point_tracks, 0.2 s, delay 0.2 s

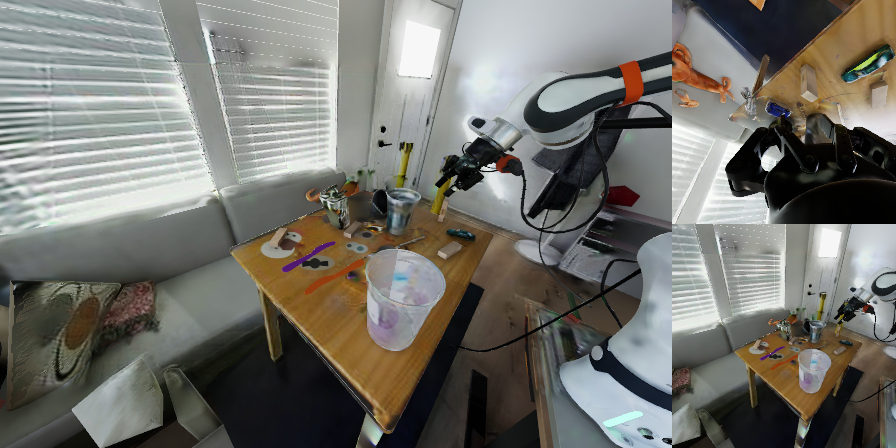R 338 -110 668, -54 68 50, 3 61 -79, 58. Camera 371, 1 -84 -54
0: (476.1, 157.5, 0.609)
1: (437.9, 183.6, 0.699)
2: (448.7, 195.4, 0.637)

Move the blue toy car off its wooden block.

0: (451.2, 153.2, 0.645)
1: (419.4, 182.6, 0.722)
2: (436.3, 193.3, 0.666)
